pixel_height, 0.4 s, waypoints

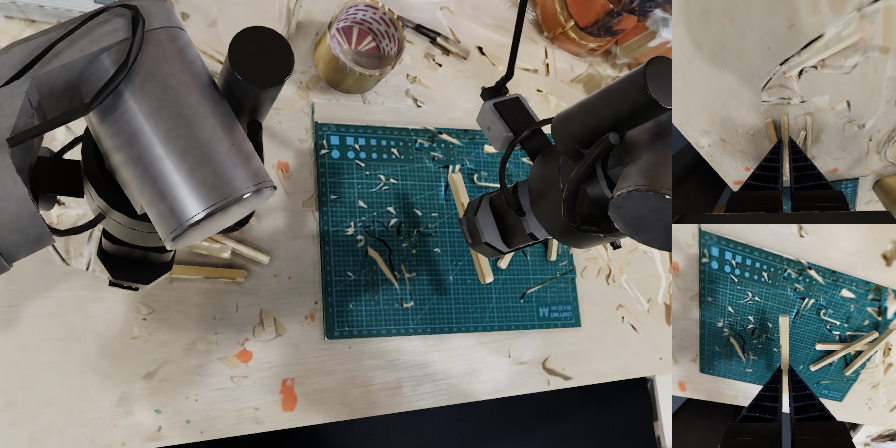R 372 645 151, -3 100 5, 94 1 34, 9. L 48 658 136, 0 100 0, 15 0 99, 9. Camera 703, 32 92 22, 95 -33 0

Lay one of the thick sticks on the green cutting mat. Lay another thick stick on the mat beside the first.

R431243038497520499491 L145233046500500500491
